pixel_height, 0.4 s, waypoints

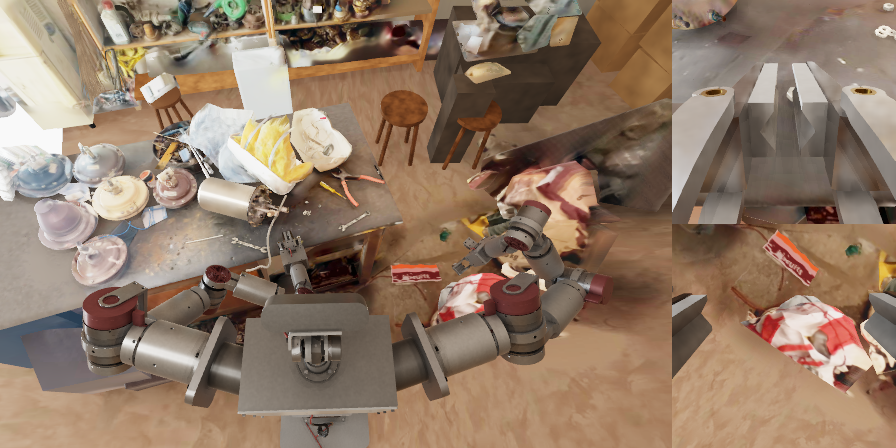R 443 1076 475, 1 96 29, 74 -21 64, 82. L -159 1184 606, -26 51 82, 96 1 29, 8. Camera 1213, 2 87 49, 100 -2 0

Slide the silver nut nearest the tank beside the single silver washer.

R464258137500500500500 L292230066501500500540
